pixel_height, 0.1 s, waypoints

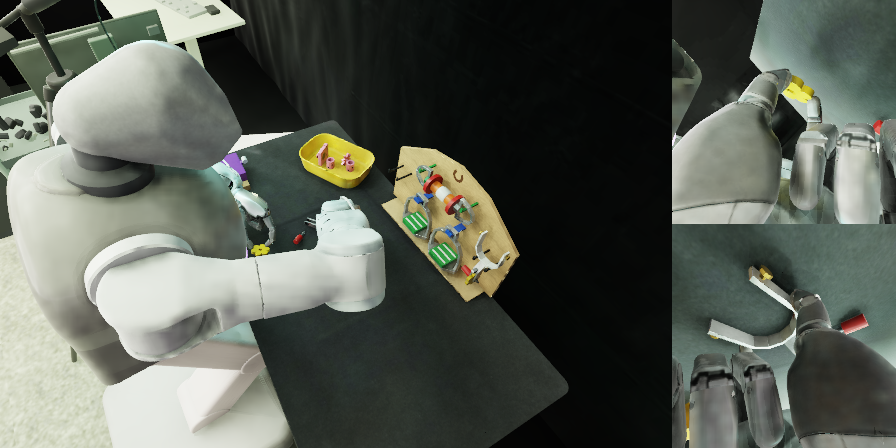R 2 909 696, -1 100 -1, -44 -1 -90, 70, tips -59 -57 202, -58 -142 201, -27 -79 96, -7 -82 91, 12 -87 82. L -218 865 628, 9 68 -72, 94 18 29, 30, tips -51 75 195, -51 116 195, -26 79 97, -7 82 92, 11 86 82. Camera 926, 0 78 63, 100 0 0

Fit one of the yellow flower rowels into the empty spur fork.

R338235017500499499457t500500500i500500500 L259246071483490506470i500500500m500500500l500500500
